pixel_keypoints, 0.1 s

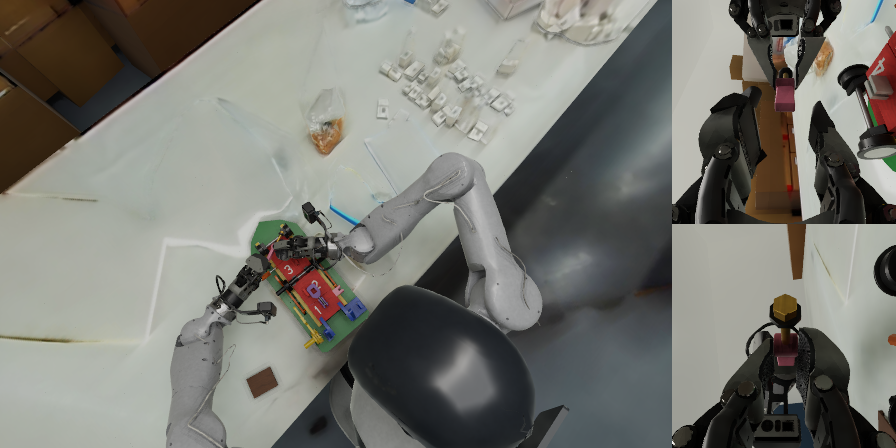R -167 66 1014, -100 1 6, 6 41 91, 16. L -199 107 999, 60 -74 30, 7 42 91, 33. Camera 1186, 0 -30 -95

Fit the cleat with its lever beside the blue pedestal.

R483534500441534507442537493 L401605501433559498429550505
